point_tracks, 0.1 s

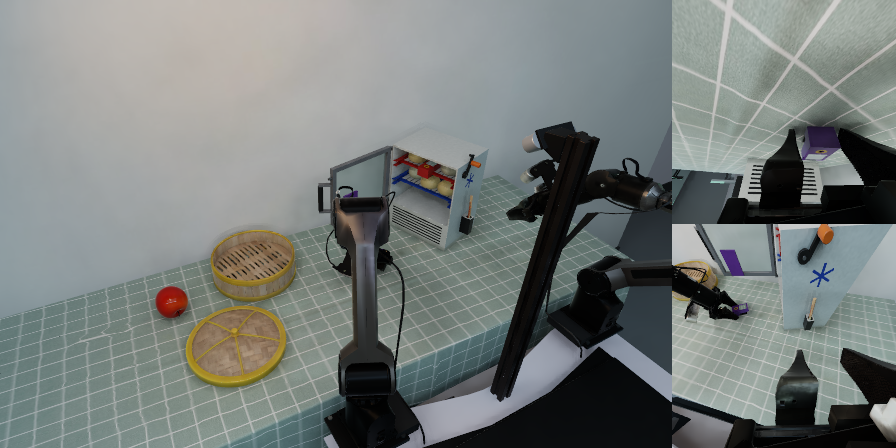R 446 -36 1160, -50 22 84, 74 -39 54, 52. L 97 106 1279, 28 48 83, -84 -29 45, 60. Camera 841, 0 -82 -58
0: (562.6, 195.8, 1.060)
1: (510.5, 214.7, 1.141)
2: (526.2, 203.8, 1.180)
10: (361.3, 243.6, 1.180)
11: (359.1, 258.7, 1.297)
12: (385.1, 268.3, 1.261)

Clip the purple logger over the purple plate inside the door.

0: (562.6, 195.9, 1.060)
1: (510.5, 214.7, 1.141)
2: (526.2, 203.7, 1.180)
10: (361.9, 241.7, 1.177)
11: (359.0, 255.9, 1.296)
12: (385.1, 266.1, 1.261)
